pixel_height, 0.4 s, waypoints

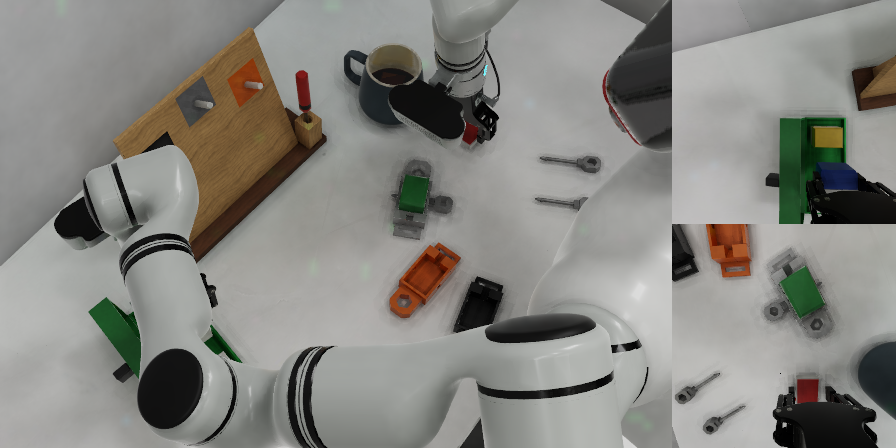R 180 1046 754, 17 97 20, -75 0 66, 45. L -175 1000 435, 1 100 -2, 77 1 63, 48. Camera 1079, 0 87 50, 100 0 0

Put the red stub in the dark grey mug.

R468129017500500500499 L184326079500500500488
